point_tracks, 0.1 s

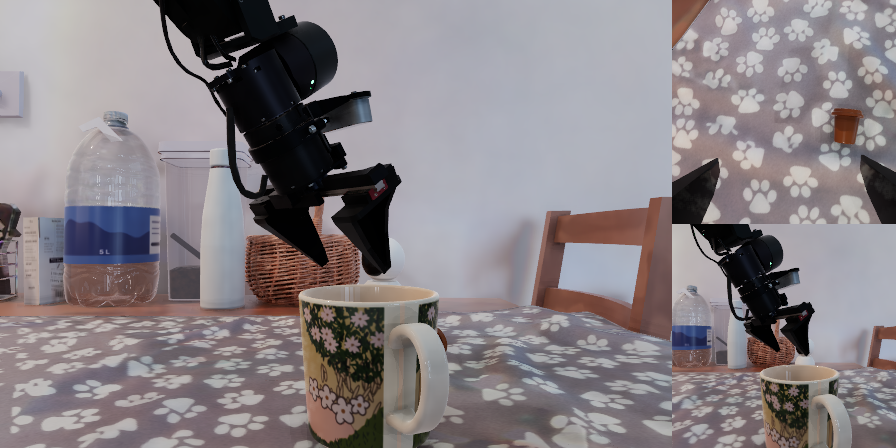R 11 33 426, 45 83 33, 61 -2 -79, 87. Camera 117, 0 -100 2
0: (284.7, 145.6, 0.386)
1: (314.7, 256.6, 0.469)
2: (387.8, 261.7, 0.384)

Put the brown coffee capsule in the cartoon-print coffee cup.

0: (316.2, 147.7, 0.386)
1: (332.4, 267.7, 0.459)
2: (407.5, 275.5, 0.372)
